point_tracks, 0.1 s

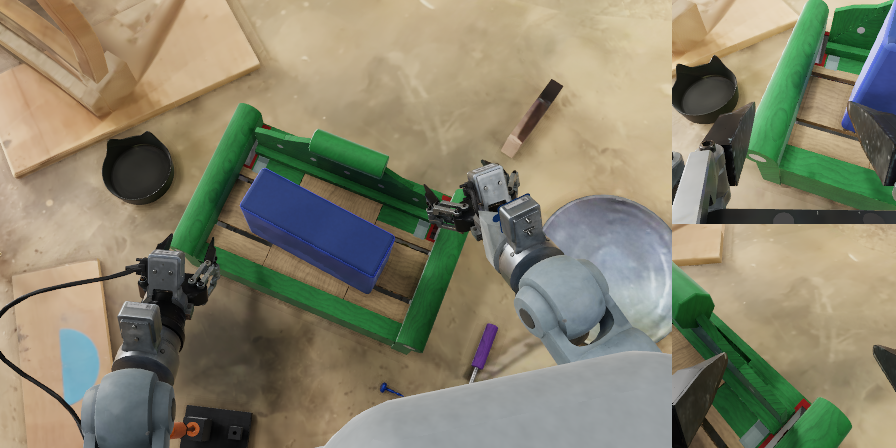R 175 -74 1026, -28 -54 79, 92 -39 6, 93. L -210 24 1004, 7 -64 77, 100 8 -3, 60. Camera 1221, 0 -27 -96
0: (490.6, 217.2, 0.931)
1: (419.0, 188.8, 1.023)
2: (488.3, 159.8, 1.030)
10: (170.2, 300.3, 0.912)
11: (218.7, 242.9, 1.002)
12: (164.2, 238.5, 1.005)

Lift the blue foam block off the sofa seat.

0: (459.9, 212.8, 0.892)
1: (383.8, 195.6, 0.984)
2: (449.3, 154.6, 0.993)
10: (145.5, 345.7, 0.887)
11: (203.9, 290.2, 0.978)
12: (158.3, 277.6, 0.982)
